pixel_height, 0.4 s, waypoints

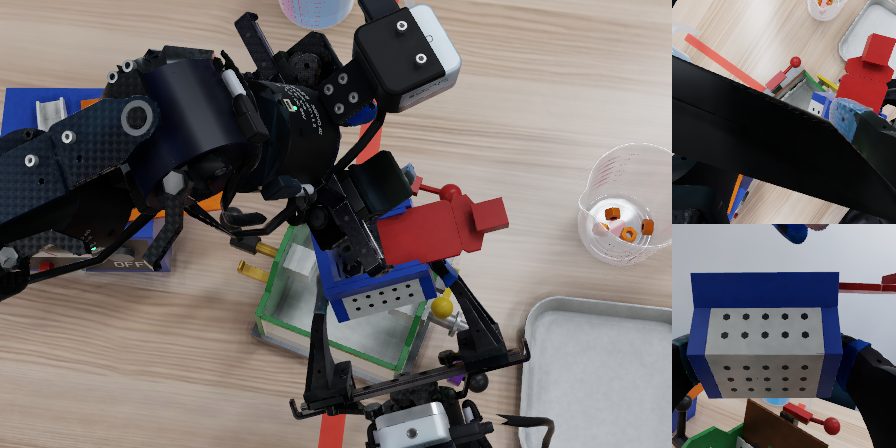R 28 692 210, -28 -45 85, 96 -19 21, 68. L 29 605 261, 51 81 31, 46 5 -89, 40. Camera 913, 0 94 33, 100 0 0

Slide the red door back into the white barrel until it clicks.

R377267222500500500477 L451182310498521507501
